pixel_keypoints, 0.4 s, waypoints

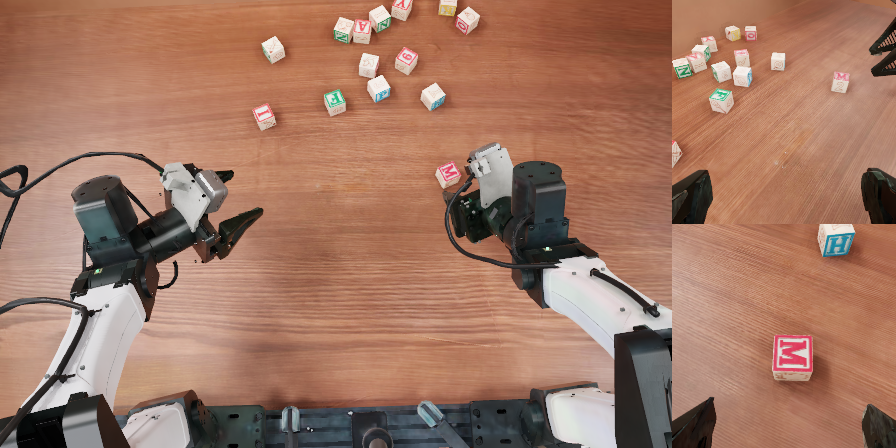R 207 -55 878, -29 -45 85, 91 -39 10, 71. L -132 -39 785, 76 -46 46, 61 74 -28, 67. Camera 905, -3 -31 -95

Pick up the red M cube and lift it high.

R652483581589453572640421572 L328519500422491501389427499
